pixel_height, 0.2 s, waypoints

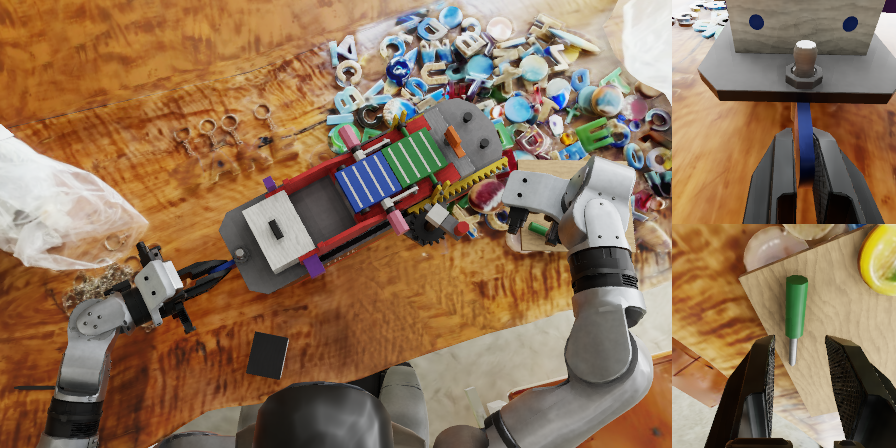R 299 784 176, 8 100 -3, 37 0 93, 27. L -153 792 123, 84 29 46, 48 0 -88, 7. Camera 846, 0 97 23, 100 0 0

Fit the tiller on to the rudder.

R553230052499501500499 L223269054500500500493
